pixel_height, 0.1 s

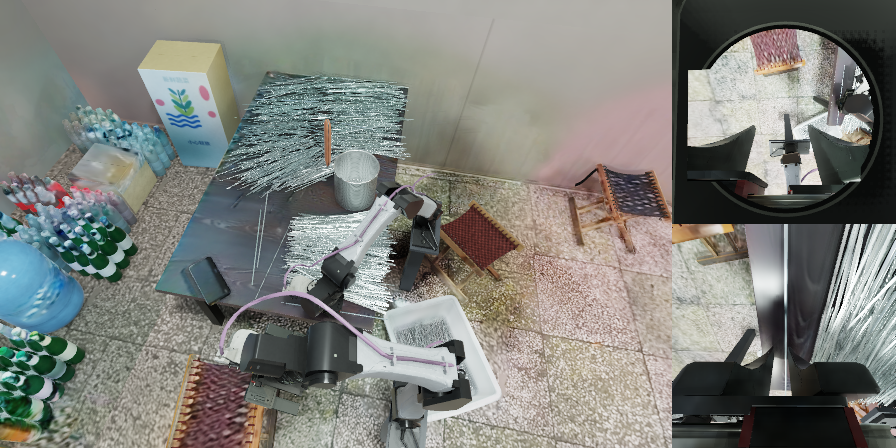R -17 1085 433, -28 96 4, 18 1 98, 22. L -98 788 176, -47 87 12, 22 -2 98, 87. Camera 1594, 0 82 57, 100 0 0

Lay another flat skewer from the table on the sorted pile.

R332310502503500498478 L286377806500500500501
